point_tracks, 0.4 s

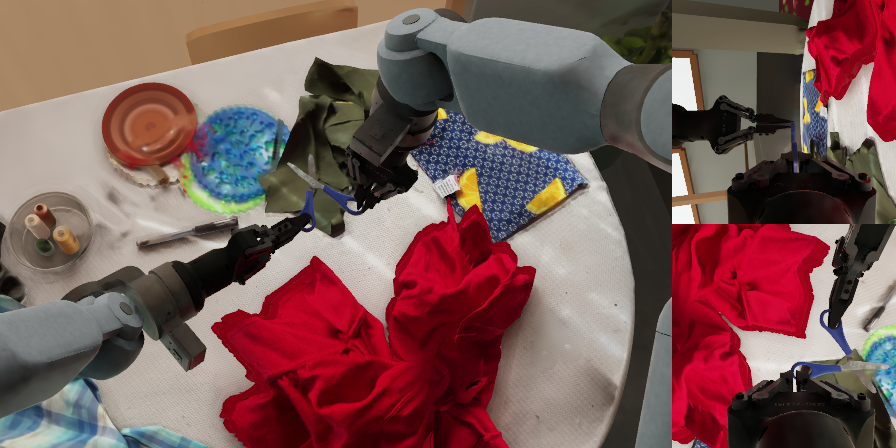R 35 -21 1188, -20 51 84, -80 -58 16, 5. L -41 -3 1168, 78 -44 45, -20 50 84, 7. Camera 1236, 0 -38 -93
0: (385.4, 156.0, 1.087)
1: (370.2, 213.4, 1.186)
2: (355.1, 202.5, 1.190)
10: (227.4, 263.8, 1.115)
11: (302.7, 226.8, 1.180)
12: (306.3, 216.4, 1.157)

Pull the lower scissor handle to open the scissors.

0: (385.9, 153.5, 1.089)
1: (368.8, 209.9, 1.188)
2: (356.3, 201.5, 1.190)
10: (222.8, 258.7, 1.116)
11: (300.6, 223.4, 1.177)
12: (303.2, 215.7, 1.160)
